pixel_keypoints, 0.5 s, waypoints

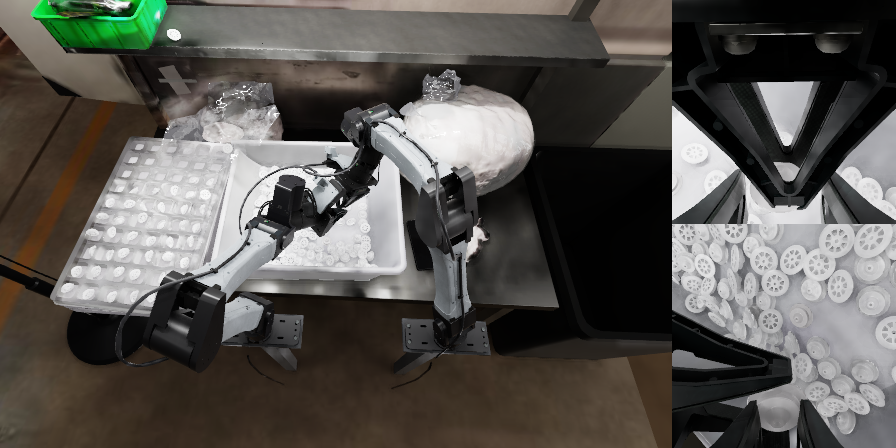R 16 -52 879, -39 69 61, 69 -22 69, 20. L 4 -42 882, 69 -21 70, 61 69 -39, 39. Camera 901, 0 -48 -88

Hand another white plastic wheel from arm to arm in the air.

R527413500502470503511467497 L466489500508485502496465498
